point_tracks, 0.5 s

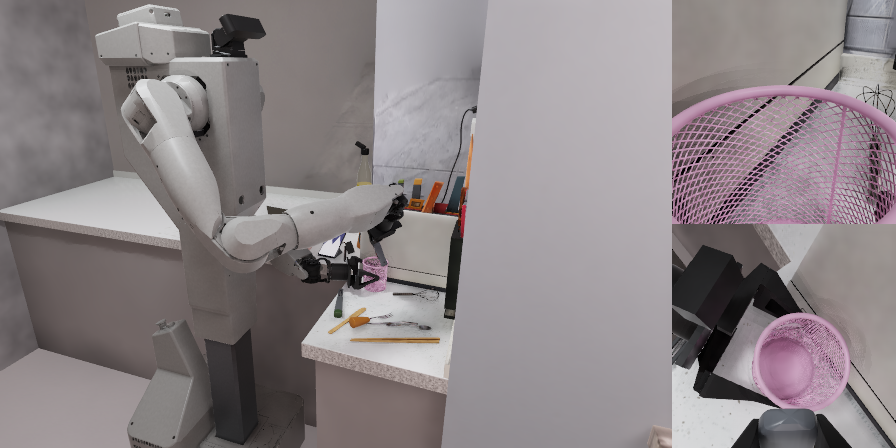R 123 47 1382, -16 54 82, 85 -35 40, 24. L 126 163 1487, 100 3 9, 7 34 -94, 82. Camera 717, 0 -94 -34
0: (385.2, 217.7, 1.283)
1: (369.6, 241.8, 1.373)
2: (381.2, 236.5, 1.391)
10: (338.0, 271.9, 1.477)
11: (376.1, 279.7, 1.439)
12: (371.6, 266.2, 1.535)

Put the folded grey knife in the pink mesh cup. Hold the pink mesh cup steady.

0: (384.3, 218.0, 1.317)
1: (370.6, 232.7, 1.424)
2: (376.3, 231.3, 1.430)
10: (338.1, 271.9, 1.477)
11: (376.0, 279.3, 1.442)
12: (371.7, 266.5, 1.532)
